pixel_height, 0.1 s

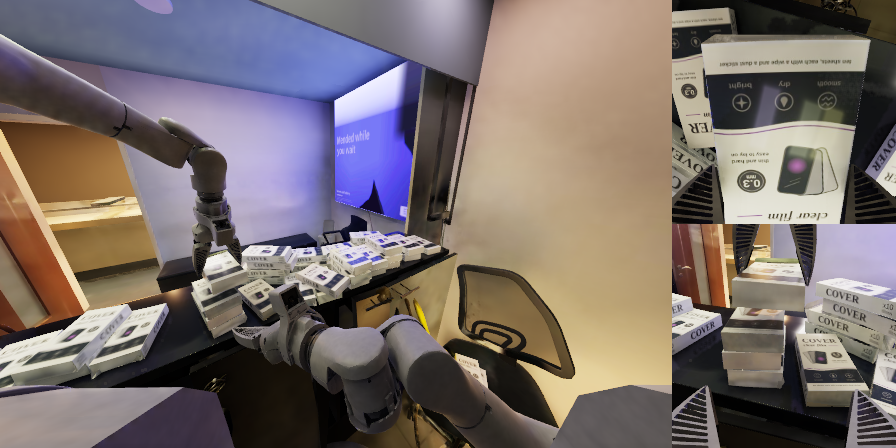R -191 367 378, -67 37 64, 69 0 72, 113. L -375 313 530, -21 96 19, -71 -2 -70, 104. Base. Camera 481, 0 31 95, 100 1 0

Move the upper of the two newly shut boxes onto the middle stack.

R261317114500500500501 L211273152500499499497 B500500500
